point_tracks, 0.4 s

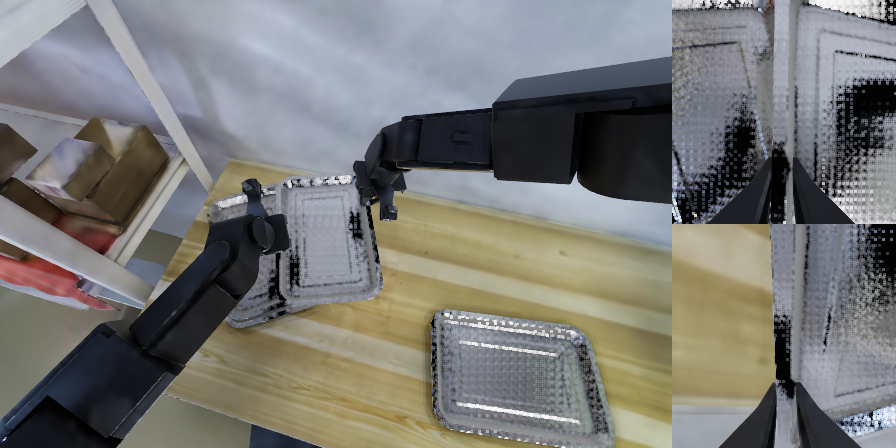R 68 -53 669, -24 50 83, -97 -5 -25, 15. L -118 27 625, 20 5 98, 96 -21 -19, 15. Base. Camera 647, -1 -50 -87
0: (386.4, 164.8, 0.569)
1: (373.4, 201.0, 0.673)
2: (358.9, 200.0, 0.664)
10: (252.4, 236.4, 0.508)
11: (287.4, 235.3, 0.622)
12: (271.8, 238.6, 0.629)
base: (0.000, 0.000, 0.000)

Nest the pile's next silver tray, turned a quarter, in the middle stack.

0: (386.4, 164.8, 0.569)
1: (370.4, 200.8, 0.671)
2: (362.0, 200.3, 0.666)
10: (252.4, 236.5, 0.508)
11: (284.0, 236.1, 0.623)
12: (275.2, 238.0, 0.627)
base: (-0.005, -0.003, -0.040)
